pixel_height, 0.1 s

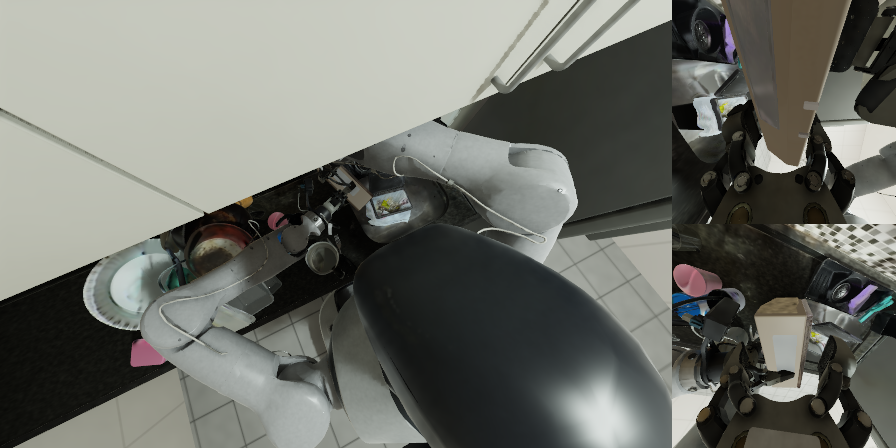R -12 583 334, -12 97 21, 70 -7 71, 101. L 41 632 289, 68 9 73, 19 -98 -5, 63. Camera 886, -1 97 26, 100 1 0

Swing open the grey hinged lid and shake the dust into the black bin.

R342167319509499508487 L349189254500500500459
